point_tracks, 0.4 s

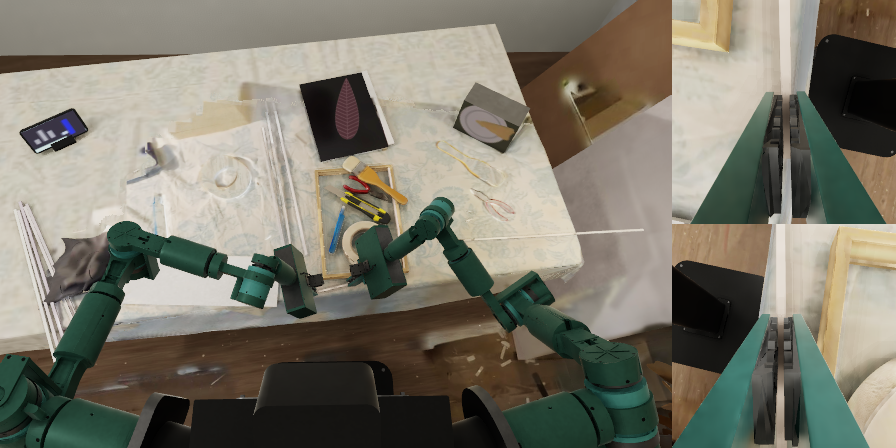R 44 145 1155, -49 46 74, -24 -89 40, 4. L -62 172 1148, 25 33 91, 25 89 -39, 4. Camera 1155, 1 -40 -92
0: (379.6, 262.3, 1.066)
1: (354.5, 285.8, 1.150)
2: (352.1, 276.9, 1.160)
10: (295.4, 281.8, 1.039)
11: (312.3, 296.8, 1.143)
12: (310.1, 287.6, 1.153)

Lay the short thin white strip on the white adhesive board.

0: (379.2, 260.2, 1.052)
1: (353.6, 283.2, 1.138)
2: (351.5, 275.7, 1.145)
10: (293.5, 279.7, 1.025)
11: (310.4, 293.9, 1.131)
12: (308.5, 286.3, 1.138)
